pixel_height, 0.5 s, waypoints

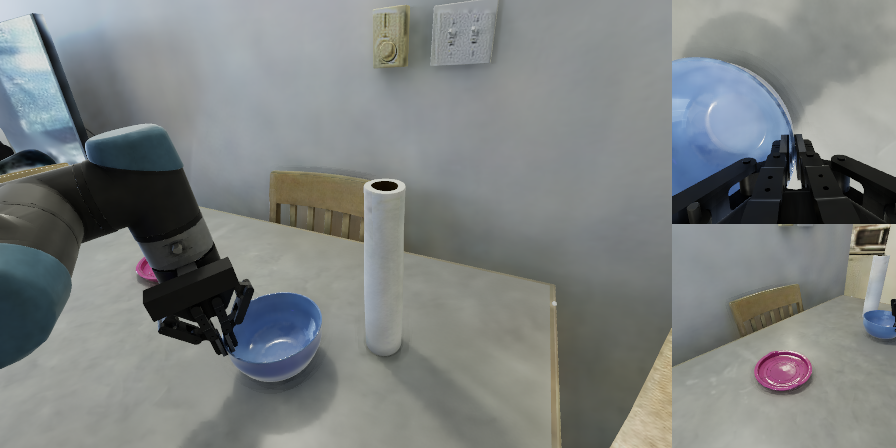R -181 348 353, 11 99 6, -87 12 -47, 5. Camera 425, -2 43 90, 100 6 0

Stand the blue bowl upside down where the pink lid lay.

R217311133500500500495
